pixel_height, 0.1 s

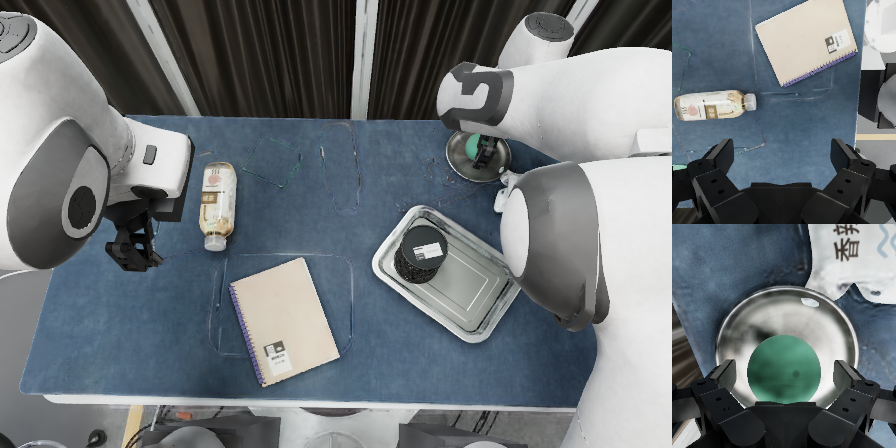R 295 821 494, -1 100 0, -29 0 -96, 85. L -237 561 215, 0 100 -3, -5 -3 -100, 85. Camera 854, -1 93 37, 100 1 0

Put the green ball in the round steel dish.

R487137080500500500499
